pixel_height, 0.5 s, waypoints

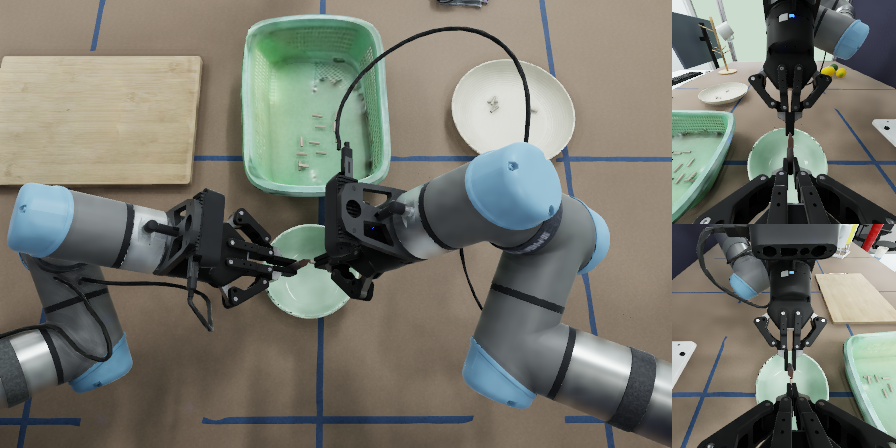R -7 692 204, -57 82 0, 0 0 100, 4. L -59 718 204, 82 58 -1, -1 -1 -100, 11. Camera 796, 1 94 35, 100 -1 0

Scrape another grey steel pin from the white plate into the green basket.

R336172135500501487496 L286267078500500500490
